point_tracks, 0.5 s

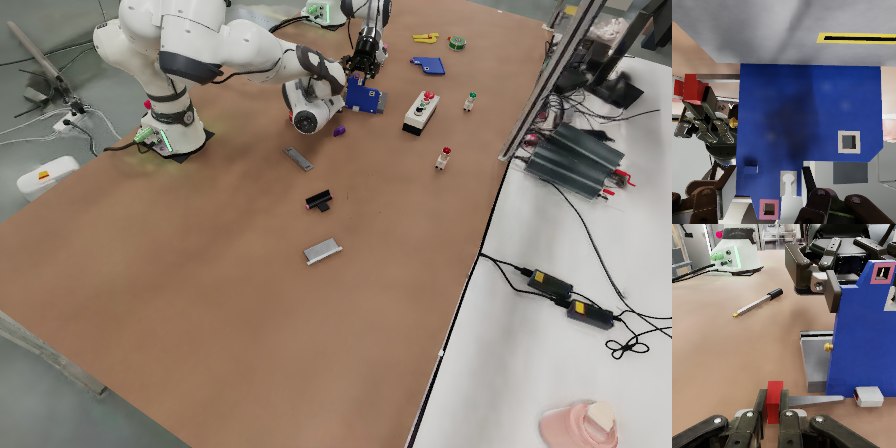R -24 -449 1354, 19 -46 87, 97 23 -9, 14. L 72 -514 1320, -24 89 -39, 97 23 -7, 55. Camera 863, 6 -60 -80
0: (322.2, 108.0, 1.250)
1: (325.0, 100.9, 1.356)
2: (334.0, 102.8, 1.353)
10: (363.2, 56.8, 1.367)
11: (366.4, 82.7, 1.317)
12: (346.0, 78.5, 1.323)

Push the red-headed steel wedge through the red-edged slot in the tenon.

0: (323.7, 108.8, 1.262)
1: (328.2, 101.7, 1.366)
2: (333.5, 102.7, 1.364)
10: (363.2, 56.8, 1.367)
11: (360.9, 81.5, 1.319)
12: (351.5, 79.6, 1.321)
